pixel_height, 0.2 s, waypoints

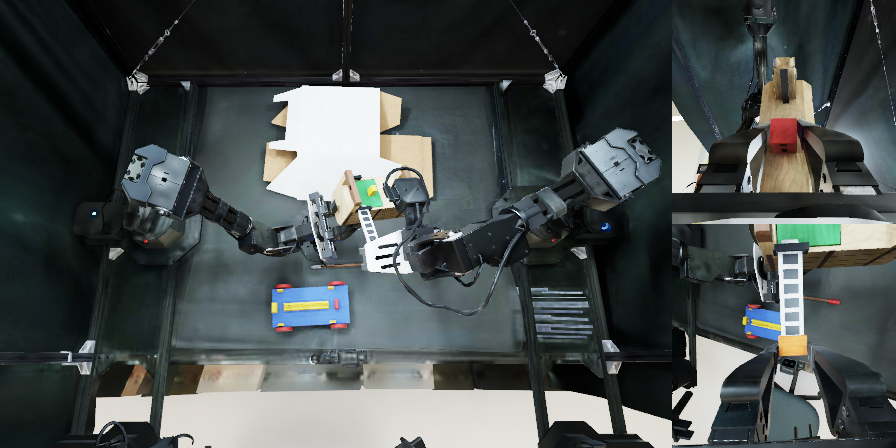R 75 721 172, -37 90 23, 92 32 21, 26. L 51 843 289, 93 -29 22, -22 1 97, 22. Camera 1022, 0 95 30, 100 0 0

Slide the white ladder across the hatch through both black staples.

R375247300501501501474 L361215179501501500478
